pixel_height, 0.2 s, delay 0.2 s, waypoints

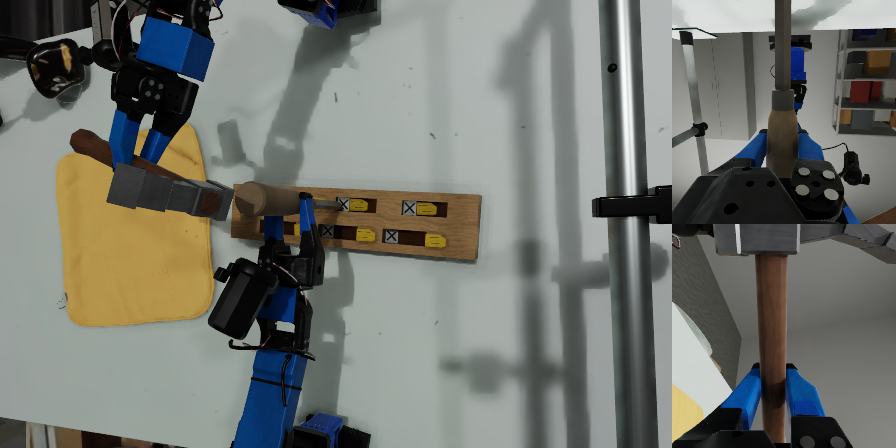R -360 366 55, -35 -1 -94, -15 -99 6, 16. L -268 517 15, 7 6 100, -100 0 7, 29. Camera 699, -38 93 -1, 93 38 0

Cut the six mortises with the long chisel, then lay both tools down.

R159168295505500516484 L290206182499500500471
